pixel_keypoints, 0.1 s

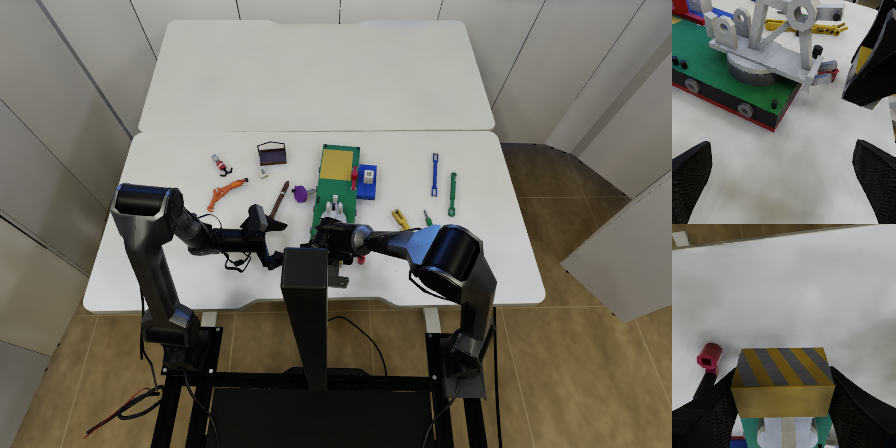R -12 83 981, 1 27 96, -100 -8 3, 56. L -127 46 1015, 84 5 54, 33 74 -59, 99. Camera 968, 2 -50 -87

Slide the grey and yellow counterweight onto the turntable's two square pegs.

R494530496507546498481542497 L407524500457556498446500502
